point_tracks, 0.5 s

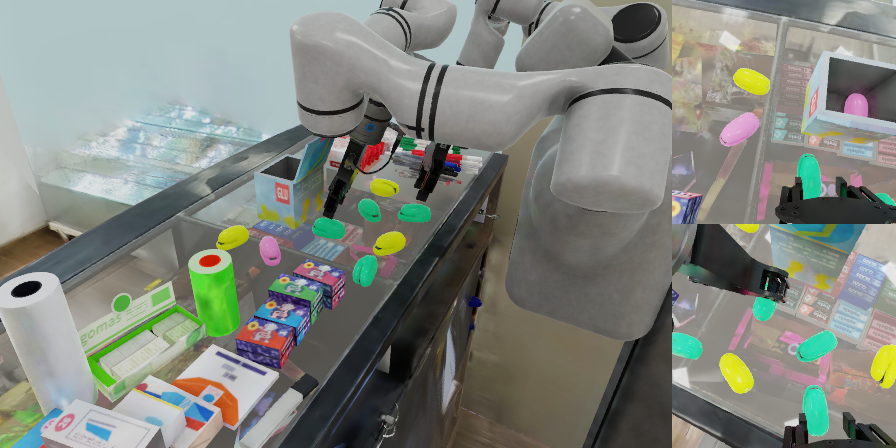R 153 -65 887, -27 81 51, 6 -52 85, 41. L -2 -34 835, -29 70 65, 36 -55 75, 41. Camera 463, 0 -86 -51
0: (448.2, 126.0, 0.826)
1: (423.7, 195.8, 0.861)
2: (420.8, 180.2, 0.913)
10: (357.9, 146.2, 0.757)
11: (341.2, 194.4, 0.858)
12: (328.2, 213.3, 0.812)

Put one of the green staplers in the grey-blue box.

0: (448.4, 126.9, 0.827)
1: (424.0, 196.6, 0.862)
2: (421.0, 180.9, 0.914)
10: (353.5, 153.9, 0.765)
11: (338.4, 200.9, 0.866)
12: (324.2, 220.0, 0.820)
